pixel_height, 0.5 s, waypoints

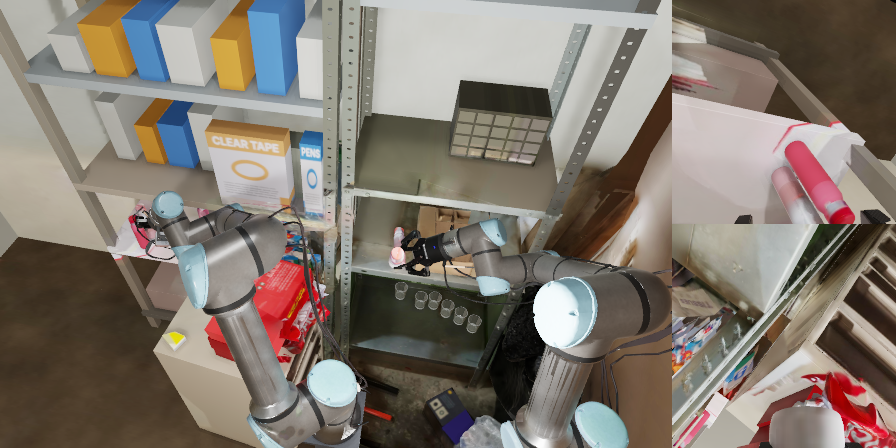R 181 1113 874, -77 62 17, 20 48 -85, 37. L -580 1142 1033, -44 78 44, -90 -34 -27, 60. Camera 1297, 0 74 68, 100 0 0

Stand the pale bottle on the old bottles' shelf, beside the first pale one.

R398261185498500501480 L202225171507537487501
